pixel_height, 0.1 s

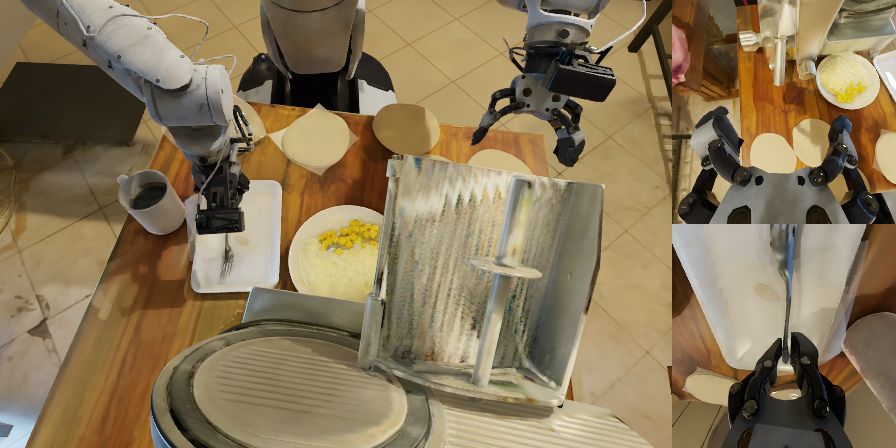R -197 642 362, 0 99 -15, -100 -2 -9, 11. L 266 476 350, -22 57 -79, -96 0 27, 120. Camera 664, 0 89 45, 100 0 0

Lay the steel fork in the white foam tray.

R229208018500500500489
